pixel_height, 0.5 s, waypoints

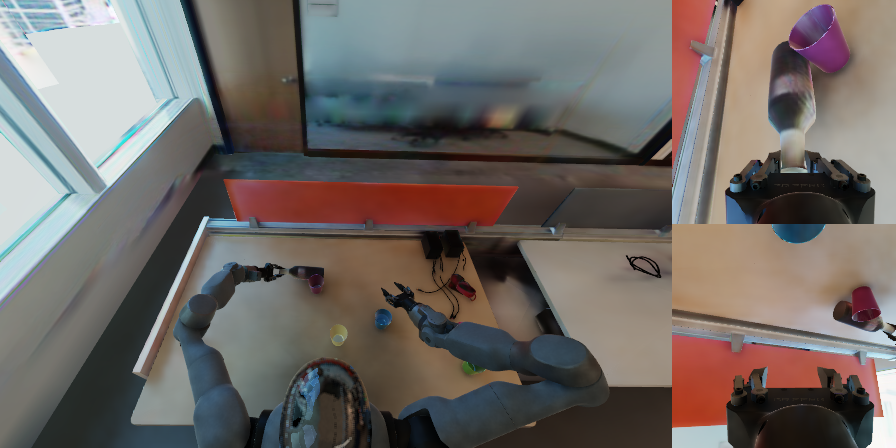R 246 1020 574, -37 47 80, -91 -1 -41, 61. L -240 1237 777, 62 63 46, -7 64 -77, 29. Camera 1307, 2 74 67, 100 -3 0

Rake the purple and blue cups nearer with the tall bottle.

R389287287500500500501 L283291069498503498471
